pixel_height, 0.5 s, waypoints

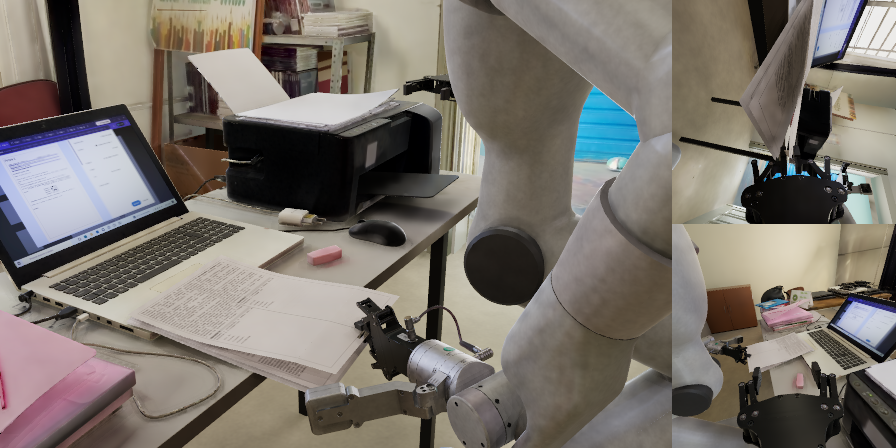R 158 180 1111, -67 7 -74, -74 1 67, 70. L 38 420 717, -45 20 87, -23 -97 10, 9. Camera 443, 0 36 93, 100 0 0

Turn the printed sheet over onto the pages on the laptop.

R428091263500500500501 L365334017500500500491
